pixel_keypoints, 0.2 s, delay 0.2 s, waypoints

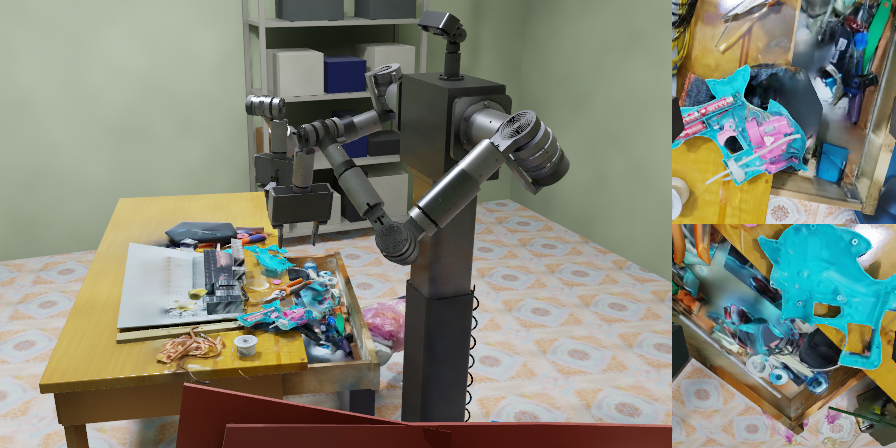R -163 -42 2024, -1 94 33, -81 -21 55, 80. L -100 46 1764, -10 83 55, 95 -8 30, 80. Camera 855, 0 -94 -34

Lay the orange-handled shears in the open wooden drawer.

R444437489459501489432492489 L465467500480524500442529500
